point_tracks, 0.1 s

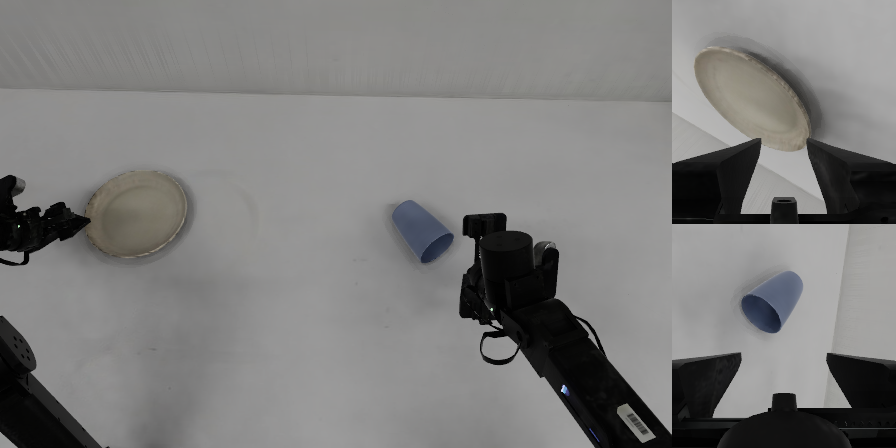R 210 43 816, -6 -33 94, -5 -94 -33, 88. L -469 3 927, 38 -10 92, -88 28 39, 45. Camera 881, -1 -48 -88
0: (495.0, 284.6, 0.703)
1: (466.9, 282.3, 0.834)
2: (469.6, 219.1, 0.798)
10: (11.6, 233.5, 0.817)
11: (63.5, 230.6, 0.940)
12: (87.9, 220.7, 0.914)

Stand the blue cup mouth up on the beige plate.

0: (475.7, 256.6, 0.722)
1: (443.1, 273.6, 0.847)
2: (462.9, 210.6, 0.834)
10: (1.6, 222.6, 0.853)
11: (62.7, 226.8, 0.970)
12: (80.0, 211.5, 0.939)
